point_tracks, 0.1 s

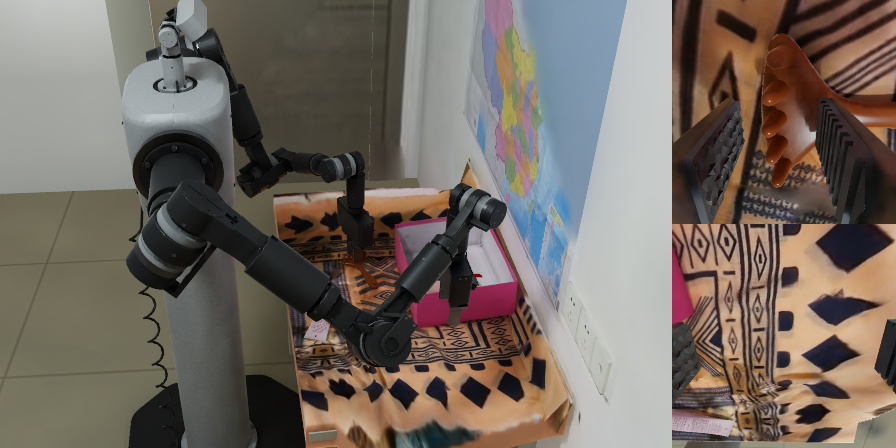R 246 180 1734, 0 82 57, 11 56 -82, 80. L 51 78 2158, 0 82 57, 42 51 -75, 34. Camera 1310, 0 -83 -56
0: (454.0, 262.9, 1.666)
1: (444.1, 292.3, 1.775)
2: (454.7, 322.2, 1.693)
10: (355.2, 216.1, 2.089)
11: (359.1, 258.4, 2.137)
12: (350.5, 247.6, 2.178)

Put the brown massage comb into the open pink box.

0: (454.1, 262.8, 1.666)
1: (444.2, 292.2, 1.775)
2: (454.8, 322.1, 1.693)
10: (355.2, 217.7, 2.091)
11: (358.5, 259.2, 2.142)
12: (350.9, 249.7, 2.177)
